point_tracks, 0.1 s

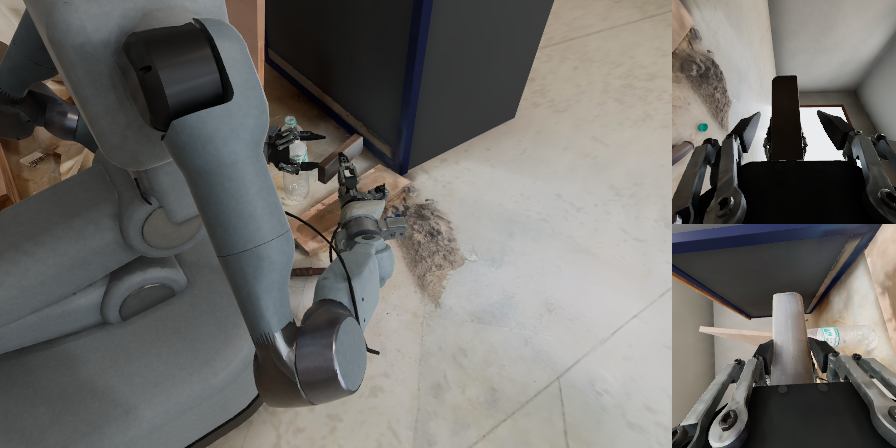R 10 -143 1067, -19 -73 66, -2 67 74, 49. L -31 -172 1084, 100 -2 5, 2 -67 -74, 80. Camera 993, 0 -67 -74
0: (351.4, 198.3, 0.988)
1: (340.8, 151.0, 1.042)
2: (340.0, 173.9, 1.093)
10: (272.0, 152.0, 1.078)
11: (322.9, 134.2, 1.047)
12: (322.9, 167.4, 1.121)

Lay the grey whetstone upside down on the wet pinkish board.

0: (351.8, 197.1, 0.986)
1: (340.9, 156.8, 1.054)
2: (340.6, 165.3, 1.074)
10: (271.8, 152.1, 1.079)
11: (322.8, 134.7, 1.048)
12: (322.8, 167.5, 1.121)
